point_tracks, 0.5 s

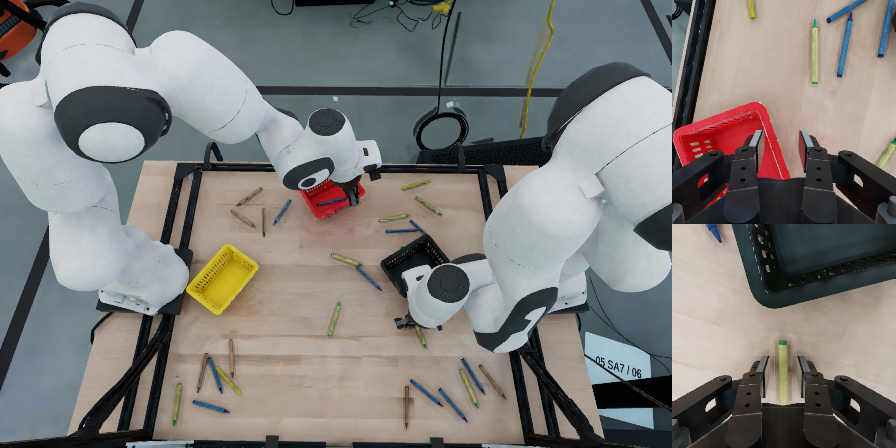R 201 246 984, 1 43 90, 95 -28 12, 25. L 48 -78 1050, 20 36 91, 19 90 -40, 33. Camera 1016, -1 -44 -90
0: (425.9, 311.1, 0.876)
1: (408.1, 325.1, 0.981)
2: (424.9, 319.4, 0.987)
10: (345.9, 173.2, 0.940)
11: (356.0, 203.3, 1.039)
12: (351.8, 186.2, 1.060)

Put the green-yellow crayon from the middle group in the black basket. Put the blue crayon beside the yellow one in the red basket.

0: (425.8, 311.1, 0.876)
1: (408.0, 325.1, 0.981)
2: (424.9, 319.4, 0.987)
10: (382.7, 189.4, 0.947)
11: (385.9, 219.9, 1.044)
12: (383.0, 202.4, 1.066)
